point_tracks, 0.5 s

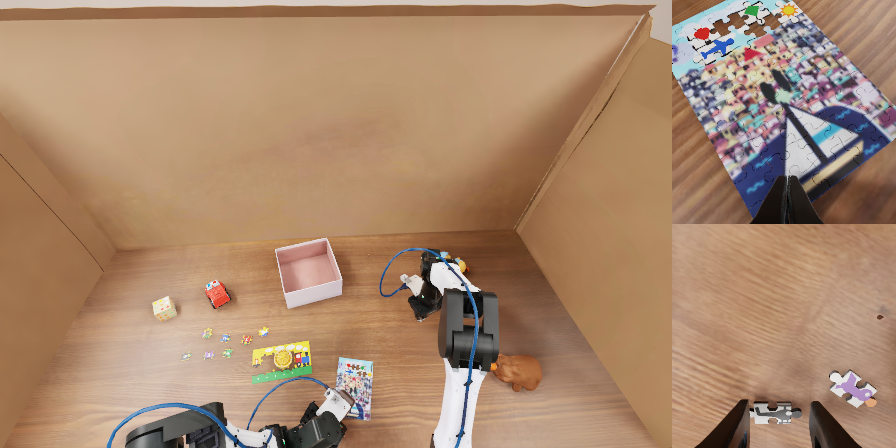R 272 285 961, 1 70 72, 89 -34 31, 30. L 7 482 777, 49 9 87, 74 48 -47, 2. Camera 909, -1 -70 -72
0: (429.9, 293.8, 0.875)
1: (415.6, 317.4, 0.953)
2: (428.3, 310.6, 0.969)
10: (312.9, 436.5, 0.673)
11: (342.2, 415.6, 0.772)
12: (335.7, 409.0, 0.782)

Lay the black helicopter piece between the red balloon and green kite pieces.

0: (430.1, 297.1, 0.875)
1: (415.9, 321.2, 0.951)
2: (428.4, 314.5, 0.967)
10: (313.4, 436.6, 0.673)
11: (341.9, 416.4, 0.772)
12: (335.4, 409.6, 0.783)
